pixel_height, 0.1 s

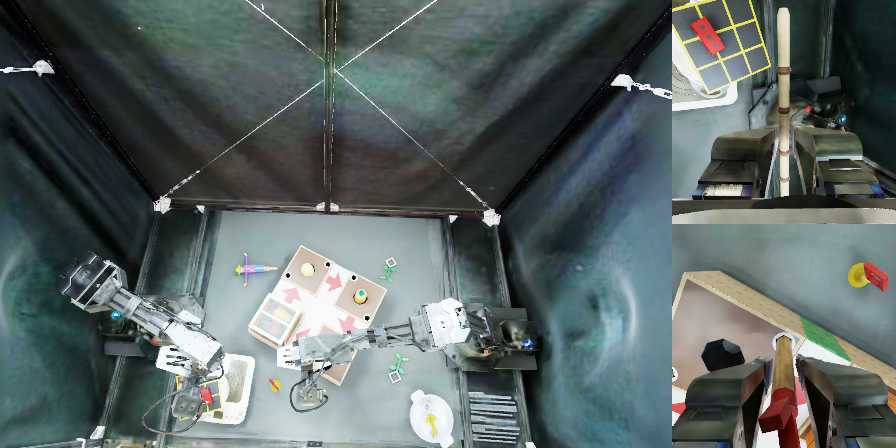R -45 1107 128, 0 100 1, -100 0 -2, 17. L -334 980 108, -51 86 3, -86 -51 5, 6. Camera 1244, 2 90 43, 100 -3 0

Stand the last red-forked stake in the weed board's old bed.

R309357136500500500513 L186359264500500500494
